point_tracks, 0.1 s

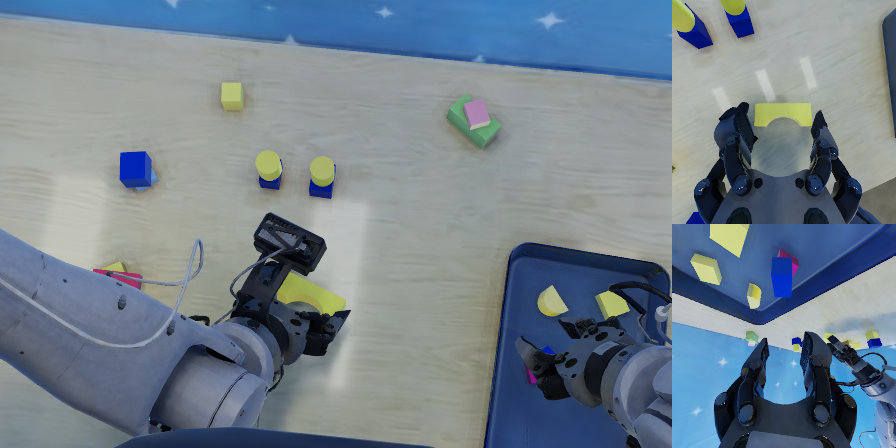R 221 123 892, -27 -11 96, -77 62 -15, 45. L -31 86 977, 36 -27 89, 88 41 -23, 79. Camera 1020, 0 -23 -97
0: (615.8, 374.3, 0.777)
1: (571.0, 322.4, 0.897)
2: (525.5, 362.6, 0.887)
10: (262.7, 341.2, 0.870)
11: (347.1, 319.1, 0.966)
12: (271.4, 281.3, 0.989)

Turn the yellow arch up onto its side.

0: (615.7, 374.2, 0.777)
1: (570.9, 322.3, 0.897)
2: (525.3, 362.6, 0.887)
10: (250.5, 356.5, 0.888)
11: (334.0, 318.9, 0.976)
12: (278.1, 281.5, 0.991)
